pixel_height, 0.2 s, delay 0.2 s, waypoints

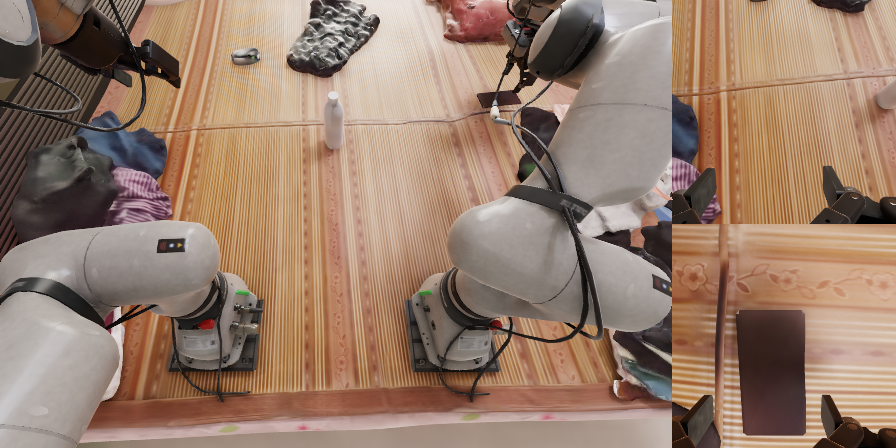R 596 609 806, 0 100 -1, -10 1 100, 89. L -339 332 441, 1 89 45, 100 0 -4, 89. Camera 712, 0 91 41, 100 0 0

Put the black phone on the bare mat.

R502096058503498501500 L155083380500500500501
